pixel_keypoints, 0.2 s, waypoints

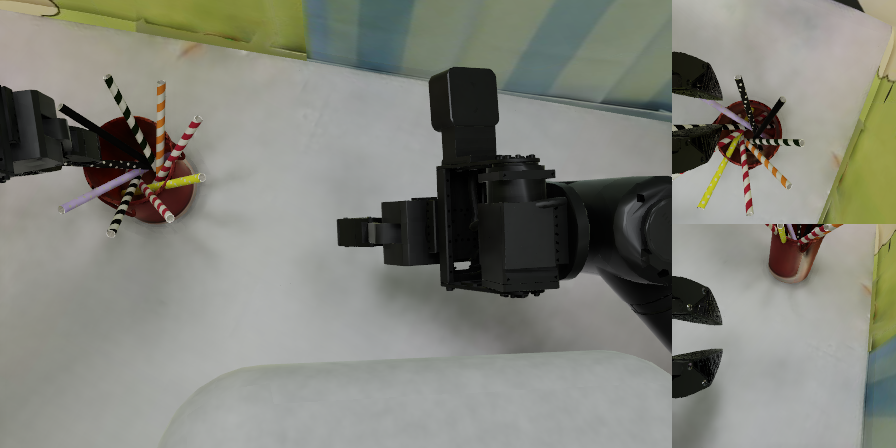R 26 6 755, -41 0 91, 91 -5 41, 24. L -263 -63 719, 2 5 100, 99 -17 -1, 25. Camera 887, 0 -18 -98

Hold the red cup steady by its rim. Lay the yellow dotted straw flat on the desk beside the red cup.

R570496504494504502527501501 L180371504254401503215412502
